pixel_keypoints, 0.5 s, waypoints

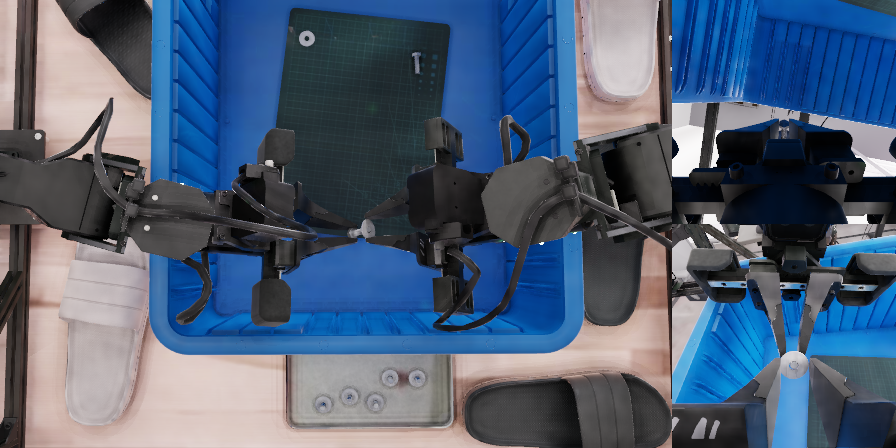R 41 4 626, -83 14 53, -2 -97 23, 20. L 9 10 650, 95 8 30, 1 -97 24, 10. Camera 861, -2 -6 -100

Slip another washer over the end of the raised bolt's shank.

R654479497538523508537493500 L390499501509500497509529501
